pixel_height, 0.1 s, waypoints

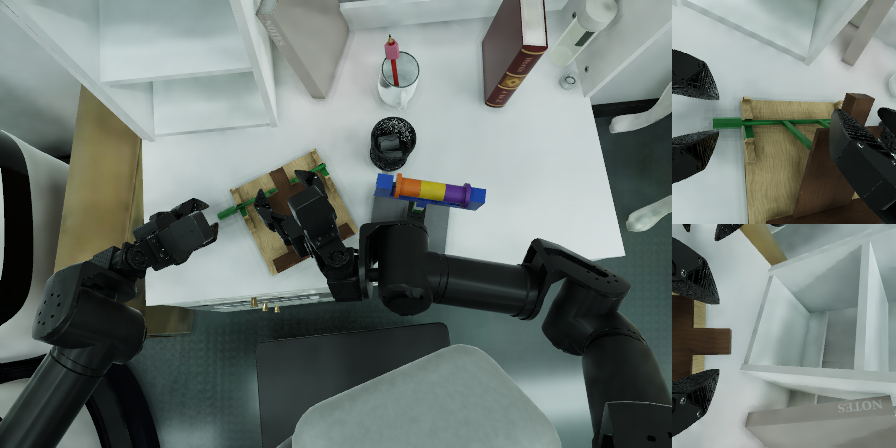R -104 850 254, -46 51 73, 86 5 50, 66. L -243 902 200, 31 81 49, 43 34 -84, 30. Camera 1003, 0 98 20, 100 0 0

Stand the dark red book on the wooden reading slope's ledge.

R280180156501501501514 L209217102500500500499
